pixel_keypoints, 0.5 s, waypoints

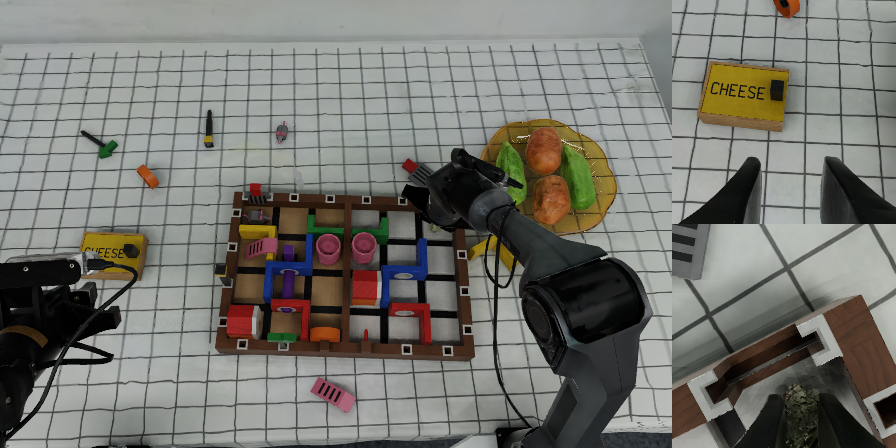R 182 -12 915, 11 19 98, 88 43 -18, 14. L -321 87 649, -6 -30 95, 100 -6 4, 24. Camera 866, 2 -42 -91

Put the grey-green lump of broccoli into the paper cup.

R731464337706489357717502356 L196678500260602500228606500
